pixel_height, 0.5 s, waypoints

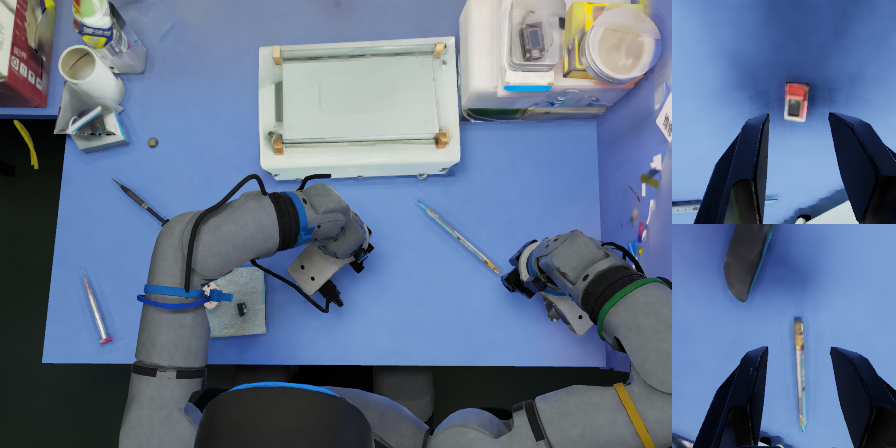R 232 780 68, -3 100 2, -73 -1 -68, 37. L 3 819 113, 7 100 5, -66 1 75, 33. Camera 852, -2 98 17, 100 2 0

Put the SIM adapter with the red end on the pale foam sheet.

R519272071500500500501 L352243026500500500501
